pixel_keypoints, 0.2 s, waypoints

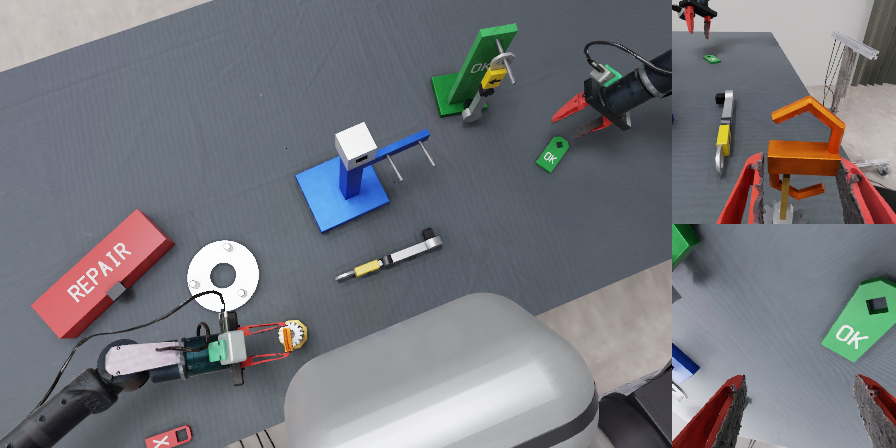R 437 -184 892, -50 33 80, 84 42 35, 53. L -84 183 743, 97 -11 21, 16 96 -25, 36. Camera 919, 0 -22 -97

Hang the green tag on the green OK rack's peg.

R786305498714346514747378498 L369692500448683506447664494
